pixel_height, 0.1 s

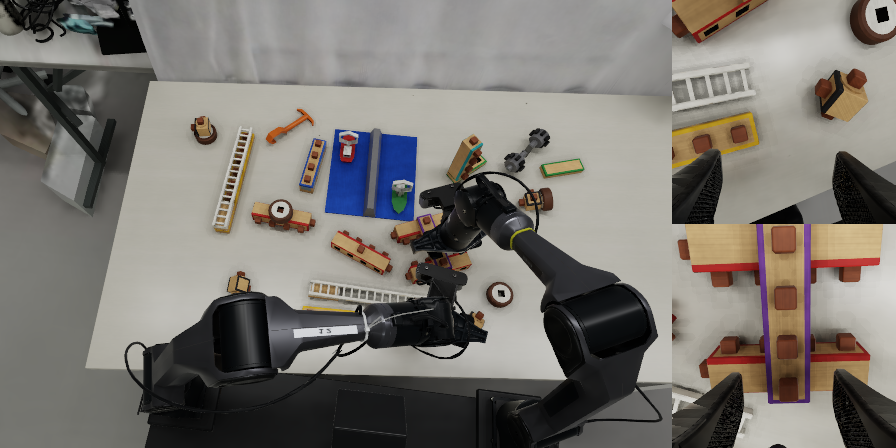R 231 862 320, -1 100 2, 96 1 28, 51. L 201 840 170, 27 94 19, 92 -19 -34, 64. Camera 950, 2 92 39, 100 -2 0

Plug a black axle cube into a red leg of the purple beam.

R445248088500500500501 L454323095516518505499
